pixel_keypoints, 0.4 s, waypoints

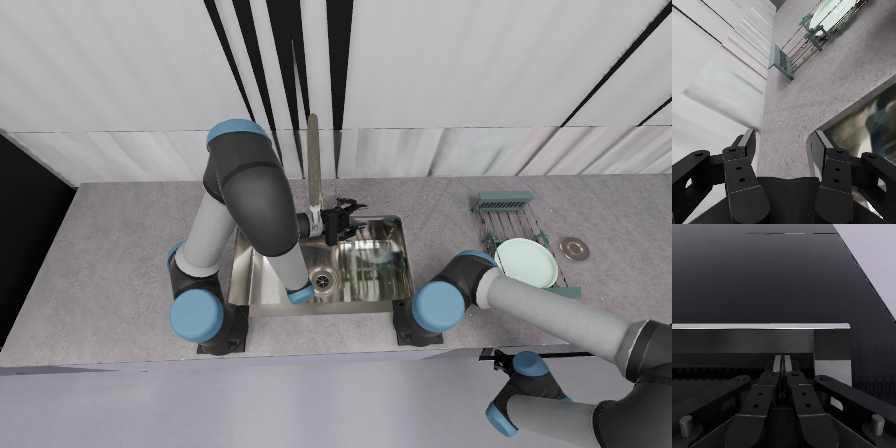R 600 479 1049, -4 -9 100, -100 3 -4, 2. L 84 -25 916, 89 -15 43, -1 94 33, 50. Camera 944, 2 -49 -87

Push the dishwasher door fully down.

R688742488666710489663710490 L493496500526506502526470498
